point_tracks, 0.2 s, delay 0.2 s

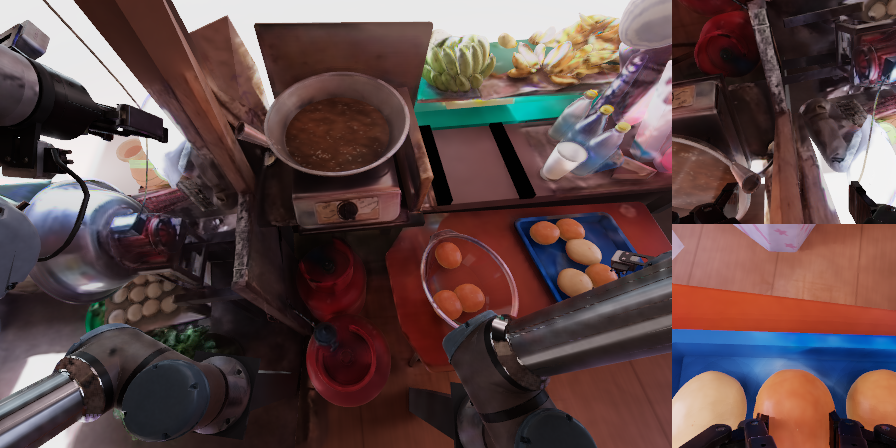R 753 211 757, 8 60 79, -98 20 -6, 43. L -317 -144 463, 9 -4 100, -99 -7 8, 88. Camera 843, -5 -46 -89
0: (659.6, 284.1, 0.661)
1: (633.4, 301.4, 0.758)
2: (611.2, 306.7, 0.755)
10: (61.7, 107.7, 0.344)
11: (107.9, 133.2, 0.468)
12: (170.5, 136.5, 0.459)

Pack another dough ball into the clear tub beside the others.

0: (681.9, 273.3, 0.578)
1: (649.0, 291.7, 0.677)
2: (627.7, 302.1, 0.669)
